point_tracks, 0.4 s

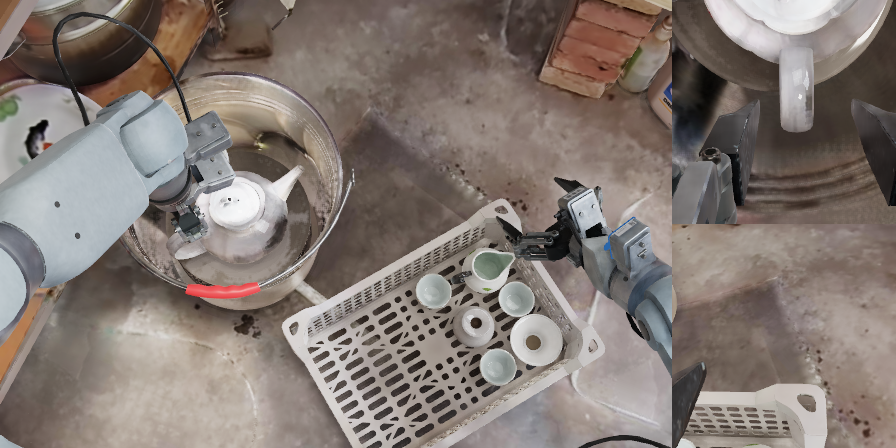R 265 -36 1274, -46 -48 75, 83 -53 17, 101. L -200 -3 1247, 2 29 96, 52 82 -26, 47. Camera 1444, 0 -30 -95
0: (582.6, 240.5, 1.184)
1: (490.8, 221.0, 1.263)
2: (559.9, 175.4, 1.284)
10: (172.7, 193.9, 1.133)
11: (201.3, 242.1, 1.239)
12: (177.9, 202.0, 1.256)

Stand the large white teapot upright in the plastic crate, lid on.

10: (180.2, 199.0, 1.175)
11: (204.8, 247.4, 1.280)
12: (182.4, 210.1, 1.298)
